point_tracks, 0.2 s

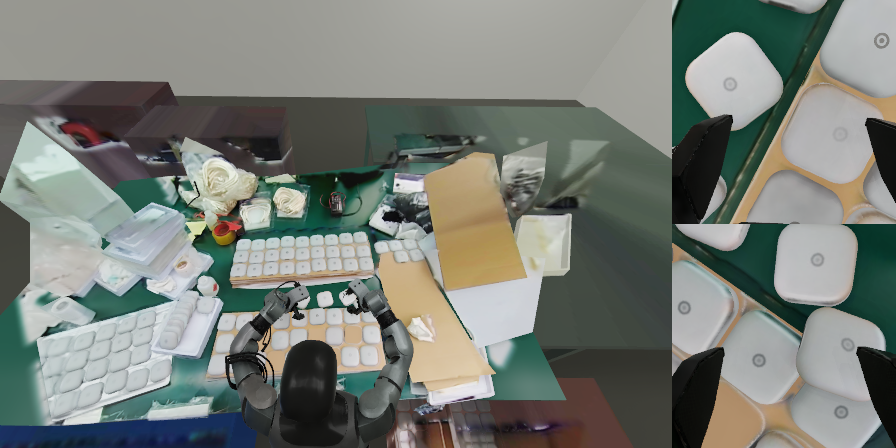R 81 318 995, -34 38 86, 80 -37 48, 74. L -148 333 1001, 37 45 81, 47 66 -58, 77. Camera 1029, 1 -65 -76
0: (370.6, 301.3, 0.892)
1: (347.3, 311.3, 0.972)
2: (365.5, 298.7, 1.017)
10: (282.2, 302.2, 0.903)
11: (303.5, 318.9, 0.973)
12: (294.0, 298.0, 1.029)

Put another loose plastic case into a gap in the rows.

0: (372.2, 299.7, 0.894)
1: (349.4, 308.6, 0.979)
2: (369.0, 298.1, 1.019)
10: (283.2, 299.6, 0.907)
11: (305.4, 312.8, 0.986)
12: (291.6, 295.0, 1.035)
